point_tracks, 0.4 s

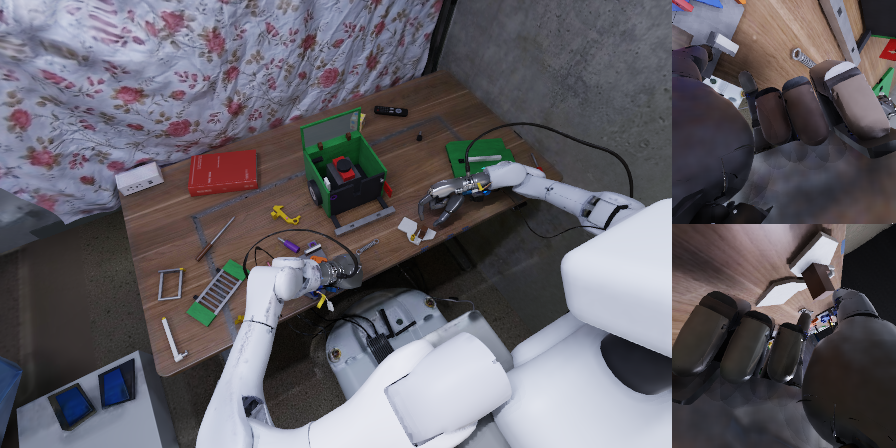R 298 -11 1057, -35 89 29, 84 43 -32, 32, tips -64 -141 232, -63 -182 231, -25 -142 141, -5 -144 132, 11 -151 128. L 10 164 972, -26 10 96, 87 -42 28, 34, tips -72 142 216, -72 188 220, -35 149 126, -22 154 116, -3 163 109. Camera 963, 0 -51 -86
0: (445.8, 185.8, 1.022)
1: (421.7, 217.1, 1.065)
2: (436.8, 224.0, 1.049)
3: (-0.064, -0.141, 0.232)
4: (-0.063, -0.182, 0.231)
5: (-0.025, -0.142, 0.141)
6: (-0.005, -0.144, 0.132)
7: (0.011, -0.151, 0.128)
10: (352.2, 282.8, 0.857)
11: (347.4, 275.5, 0.979)
12: (331.6, 284.0, 0.964)
13: (-0.072, 0.142, 0.216)
14: (-0.072, 0.188, 0.220)
15: (-0.035, 0.149, 0.126)
16: (-0.022, 0.154, 0.116)
17: (-0.003, 0.163, 0.109)

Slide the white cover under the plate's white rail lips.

0: (441.8, 191.1, 1.030)
1: (417.9, 222.0, 1.073)
2: (433.6, 229.2, 1.055)
3: (-0.063, -0.142, 0.232)
4: (-0.062, -0.182, 0.230)
10: (352.3, 282.8, 0.857)
11: (347.7, 275.3, 0.980)
12: (331.2, 284.1, 0.964)
14: (-0.072, 0.187, 0.220)
